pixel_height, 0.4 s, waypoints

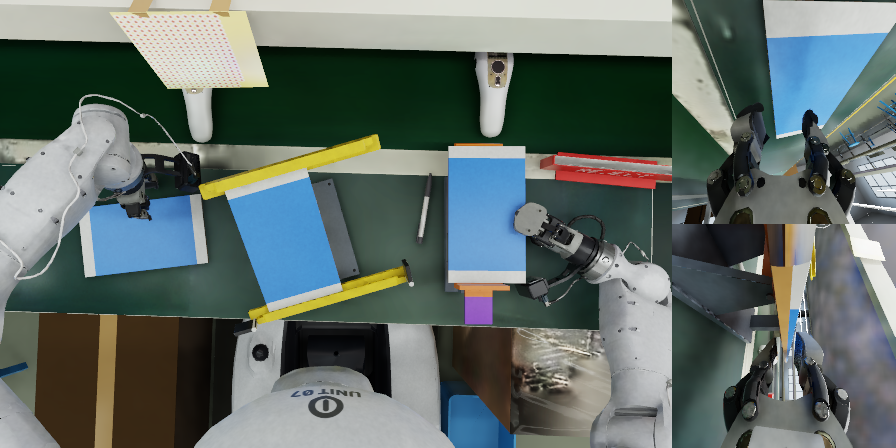R 323 873 38, -88 -1 48, 0 -100 0, 24. L -381 915 67, -13 96 -27, 16 -24 -96, 49. Camera 962, -1 100 3, 100 1 0

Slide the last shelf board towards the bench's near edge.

R517216089499500499501 L146203035499501501501
